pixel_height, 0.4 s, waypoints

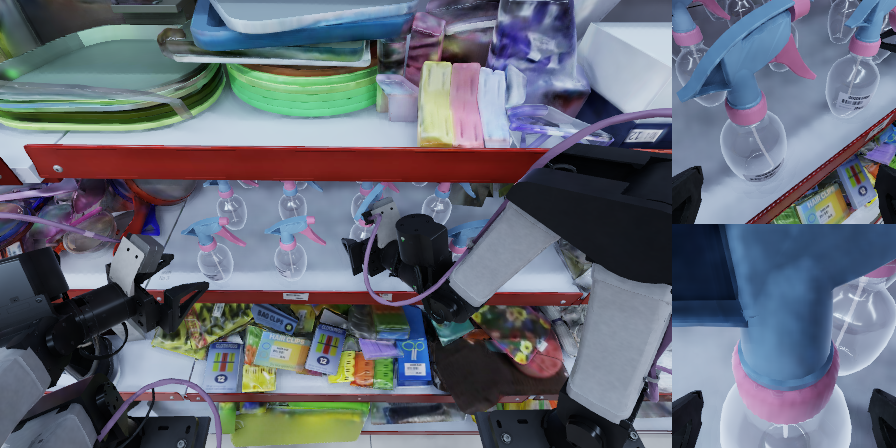R 63 496 428, -46 36 81, 87 -1 50, 88. L -249 440 293, 55 38 74, 80 -1 -60, 89. Camera 558, 0 74 68, 100 -1 0

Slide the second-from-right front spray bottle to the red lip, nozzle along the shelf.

R365234061500500500441 L183274118500500500501
